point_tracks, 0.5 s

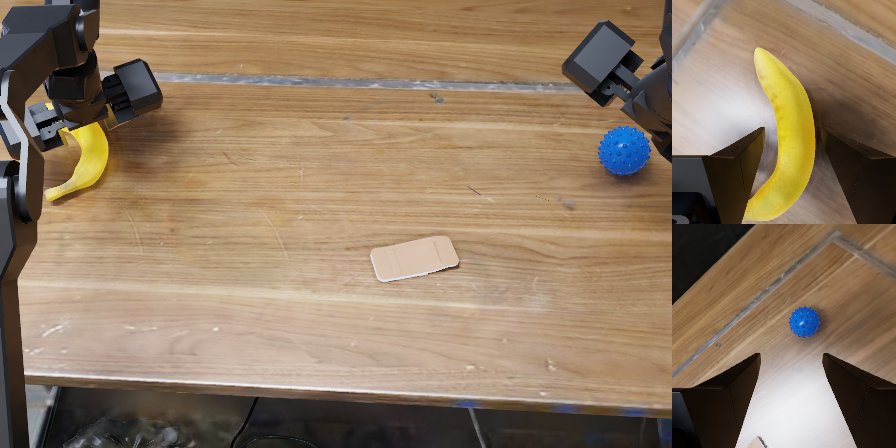R 315 -113 799, 12 1 99, 75 65 -9, 56. L -317 -117 965, -21 27 94, 86 -40 31, 53. Camera 717, 0 -62 -79
0: (672.2, 96.7, 0.680)
1: (606.9, 93.6, 0.803)
2: (663.9, 139.9, 0.796)
10: (76.2, 90.6, 0.852)
11: (113.7, 121.8, 0.976)
12: (58.4, 142.2, 0.954)

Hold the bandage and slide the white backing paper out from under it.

0: (672.1, 96.8, 0.680)
1: (606.3, 93.3, 0.803)
2: (664.3, 140.5, 0.796)
10: (66.5, 62.6, 0.813)
11: (116.6, 93.2, 0.942)
12: (39.0, 125.7, 0.910)
